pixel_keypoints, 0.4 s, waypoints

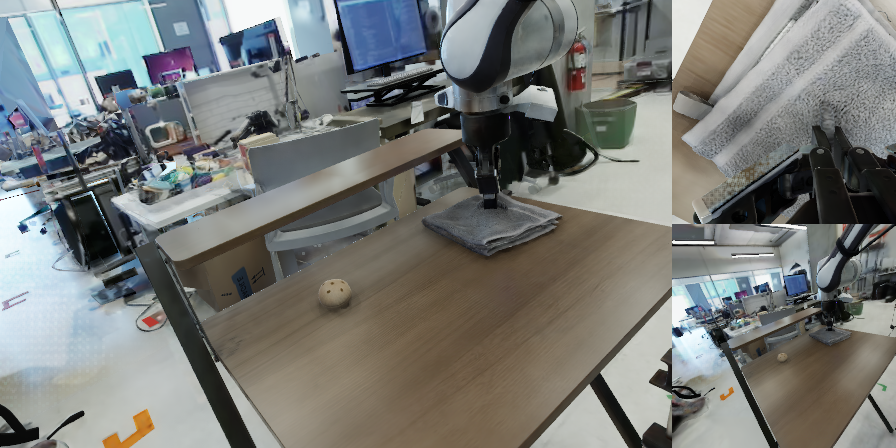R 272 -38 735, 22 88 41, -36 47 -81, 9. Camera 358, -20 -89 -40

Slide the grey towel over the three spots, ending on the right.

R647366500651463493650470503
